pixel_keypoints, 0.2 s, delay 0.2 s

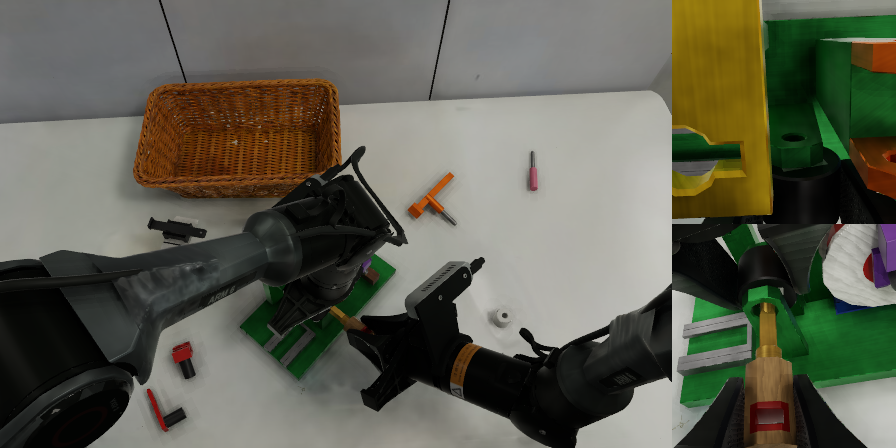R 33 129 638, -74 -16 65, 63 -49 60, 20. L -23 87 659, -14 40 90, 65 -65 39, 31. Camera 684, 0 -52 -85

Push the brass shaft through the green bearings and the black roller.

R604701508513660515523645497 L494556500487597491477614509
